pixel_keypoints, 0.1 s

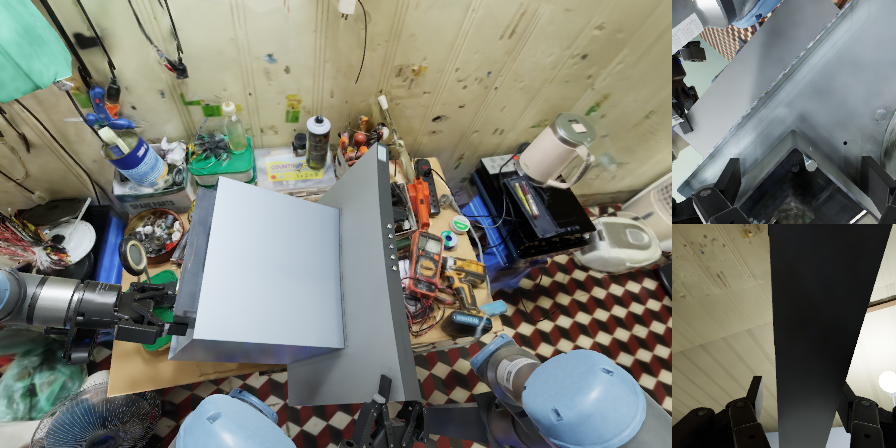R 105 258 559, 18 -98 11, -87 -21 -45, 54. L -271 167 628, 86 23 46, -37 -33 87, 87. Camera 979, 9 -48 -87

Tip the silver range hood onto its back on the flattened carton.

R550850505578736503545737507 L278623500354613497353660504
